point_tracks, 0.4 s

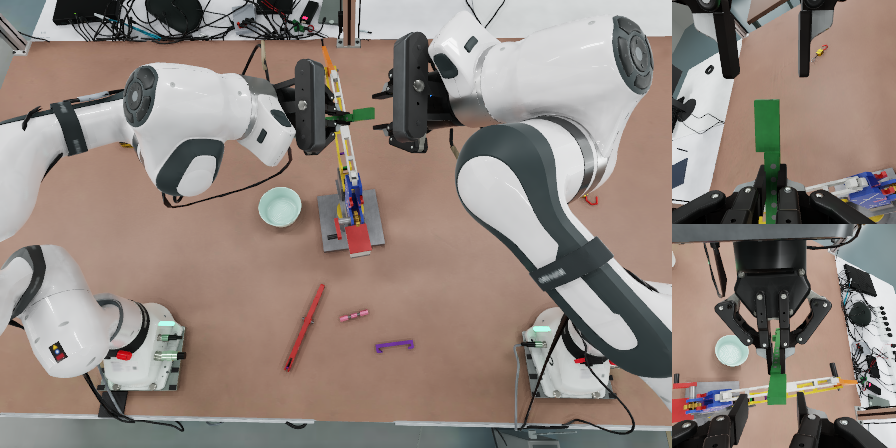R 72 -180 643, -54 -10 84, -2 -99 -13, 45. L 10 -187 714, 68 -11 72, 1 99 14, 12. Camera 1060, -3 -38 -93
0: (437.2, 100.3, 0.542)
1: (381.0, 132.7, 0.647)
2: (380.9, 90.8, 0.638)
10: (290.2, 113.0, 0.627)
11: (341.8, 128.1, 0.716)
12: (341.6, 109.4, 0.711)

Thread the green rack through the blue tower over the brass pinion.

0: (421.6, 103.8, 0.569)
1: (370.1, 134.4, 0.673)
2: (369.9, 93.9, 0.665)
10: (290.8, 112.8, 0.627)
11: (342.3, 124.4, 0.715)
12: (342.1, 112.7, 0.713)
